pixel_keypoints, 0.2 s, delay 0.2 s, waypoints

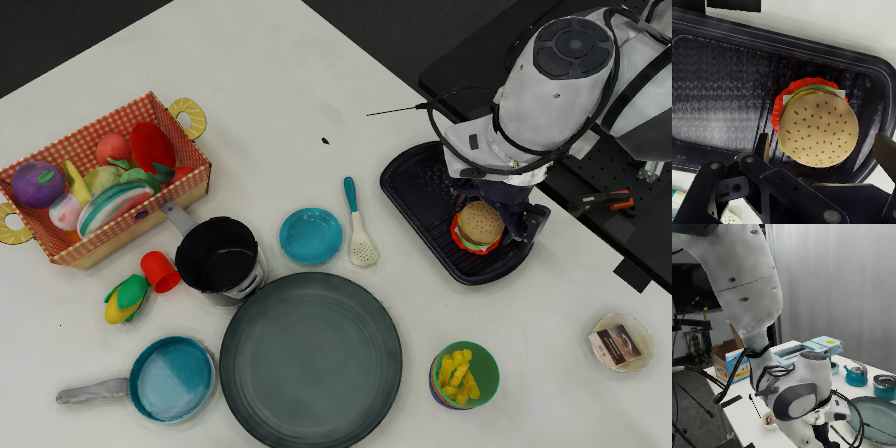R 217 -4 783, 0 46 89, 72 61 -32, 87. Camera 756, 1 -45 -89

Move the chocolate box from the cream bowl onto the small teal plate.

R734450398670485411721556410
